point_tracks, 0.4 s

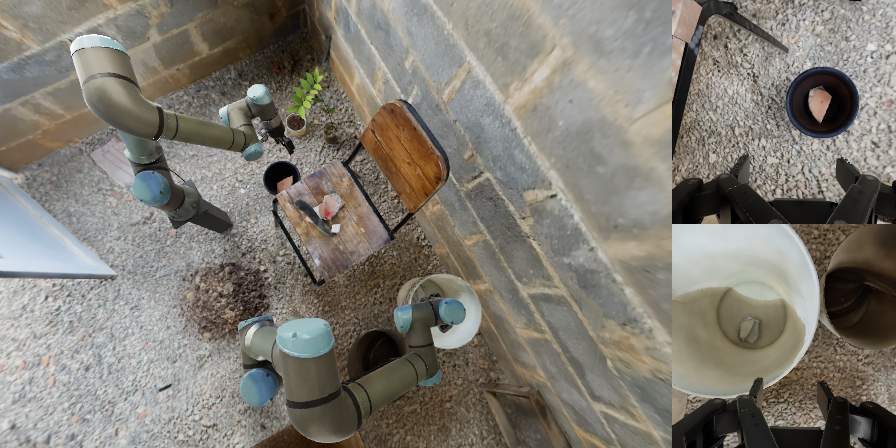R 323 322 1123, -5 23 97, -82 55 -17, 57. L -228 -341 1279, 14 37 92, -71 -61 36, 87. Camera 1620, -1 -19 -98
0: (428.7, 307.3, 1.006)
1: (425.2, 299.7, 1.129)
2: (410.1, 311.4, 1.116)
10: (276.4, 130.2, 1.169)
11: (277.8, 142.2, 1.298)
12: (293.1, 154.4, 1.260)

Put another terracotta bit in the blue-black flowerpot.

10: (314.9, 158.1, 1.064)
11: (311.6, 161.9, 1.193)
12: (323.9, 182.5, 1.167)
